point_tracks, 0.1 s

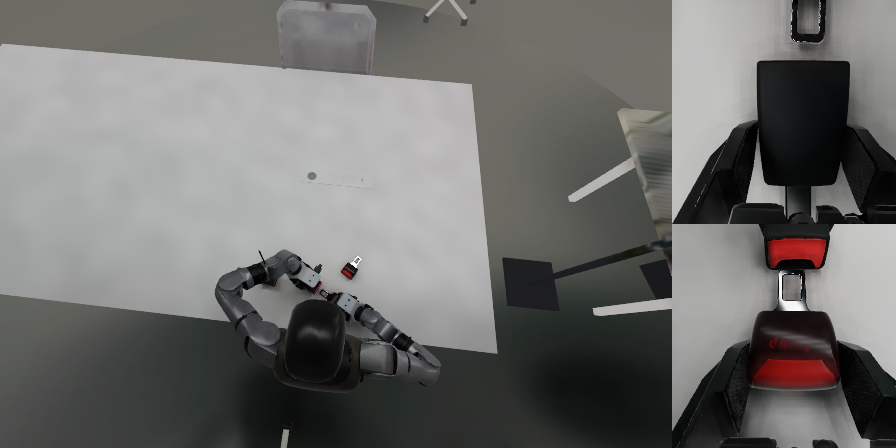R 0 273 1023, -70 -19 69, 54 -77 33, 50. L -97 212 1046, 34 56 76, -53 78 -34, 49. Camera 1066, 1 -38 -93
0: (361.9, 315.4, 0.940)
1: (330.6, 310.2, 1.012)
2: (341.4, 293.0, 1.035)
10: (294.2, 268.0, 0.955)
11: (303.7, 291.0, 1.034)
12: (314.5, 274.7, 1.058)

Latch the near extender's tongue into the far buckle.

0: (361.9, 315.0, 0.941)
1: (334.0, 304.7, 1.020)
2: (338.3, 297.8, 1.029)
10: (294.2, 268.0, 0.955)
11: (307.1, 285.8, 1.041)
12: (311.2, 279.7, 1.050)
